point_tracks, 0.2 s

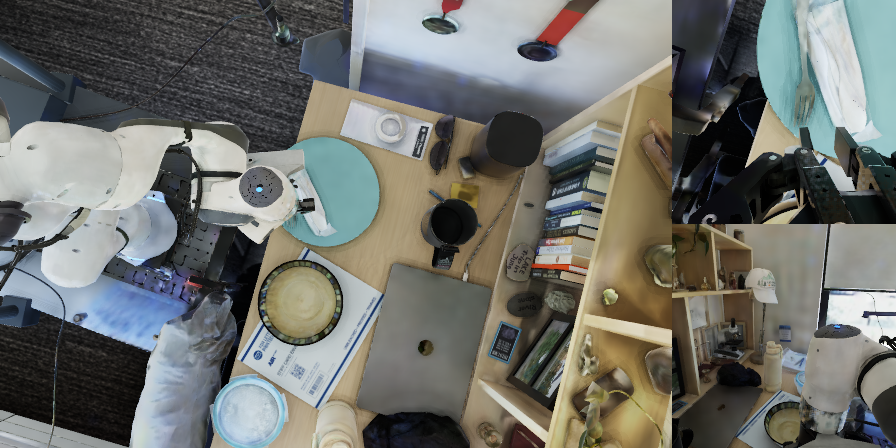R -108 -29 1254, 4 9 99, 100 -7 -3, 25. Camera 1367, -1 -8 -100
0: (280.6, 204.4, 1.135)
1: (278.2, 211.9, 1.255)
2: (298.0, 210.4, 1.254)

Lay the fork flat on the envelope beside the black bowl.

0: (282.0, 191.6, 1.146)
1: (277.6, 199.6, 1.266)
2: (297.2, 198.3, 1.266)
